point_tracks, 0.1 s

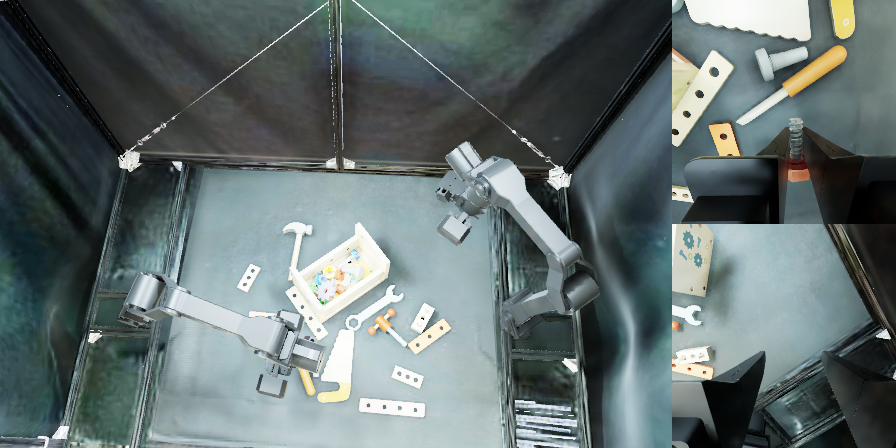R 293 -22 1277, -5 26 96, 62 -75 23, 53. L -118 310 1283, 4 39 92, -23 90 -37, 8. Camera 1373, -3 -38 -92
0: (479.0, 198.4, 1.162)
1: (454.6, 226.2, 1.269)
2: (472.4, 202.7, 1.286)
10: (277.7, 349.0, 1.172)
11: (283.4, 364.5, 1.277)
12: (286.6, 352.4, 1.288)

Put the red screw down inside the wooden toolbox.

0: (478.9, 198.5, 1.162)
1: (454.5, 226.2, 1.269)
2: (472.5, 202.6, 1.286)
10: (289.1, 326.3, 1.148)
11: (299.4, 343.0, 1.253)
12: (301.0, 333.7, 1.261)
